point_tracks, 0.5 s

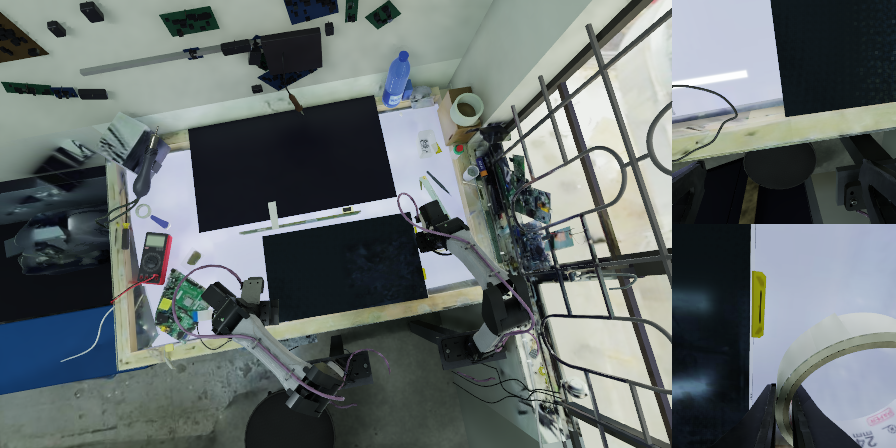R 303 61 1228, -1 17 99, 97 -26 5, 9. L -223 254 1058, 5 19 98, 100 -5 -4, 90. Camera 1252, 0 -19 -98
0: (436.9, 237.4, 1.110)
1: (422.7, 243.3, 1.227)
2: (430.9, 241.1, 1.229)
10: (246.4, 314.4, 0.940)
11: (277.3, 311.4, 1.056)
12: (239.6, 313.1, 1.060)

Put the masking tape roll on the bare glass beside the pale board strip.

0: (436.2, 237.4, 1.121)
1: (419.2, 245.3, 1.237)
2: (434.5, 241.0, 1.240)
10: (254.4, 313.0, 0.980)
11: (283.6, 310.3, 1.095)
12: (247.2, 312.0, 1.100)
